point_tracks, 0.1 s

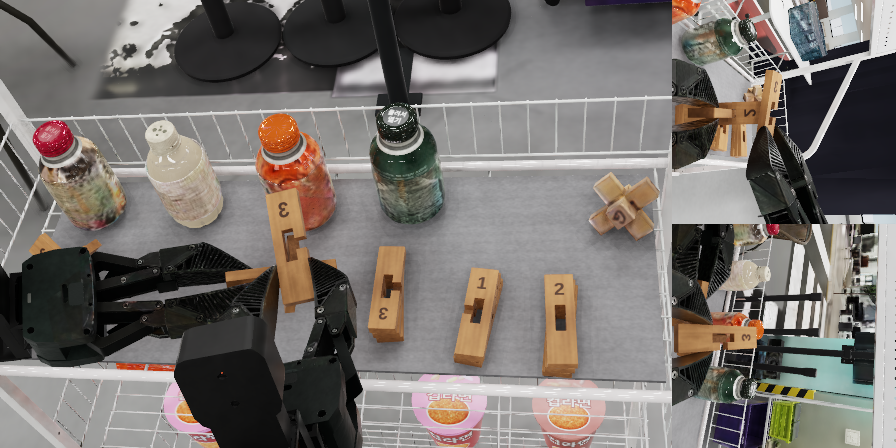R -32 40 677, -2 -61 79, 97 -22 -14, 24. L -78 48 731, 98 -13 12, 18 86 -47, 8. Camera 733, -19 -58 -79
0: (291.5, 398.2, 0.582)
1: (266.1, 283.1, 0.680)
2: (322.3, 270.6, 0.674)
10: (90.3, 303.8, 0.717)
11: (242.3, 298.0, 0.725)
12: (238.1, 267.3, 0.738)

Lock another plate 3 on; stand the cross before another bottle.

0: (300.8, 391.6, 0.580)
1: (285.7, 278.3, 0.679)
2: (311.7, 273.6, 0.677)
10: (91.5, 305.2, 0.715)
11: (243.3, 295.2, 0.724)
12: (240.3, 273.0, 0.733)
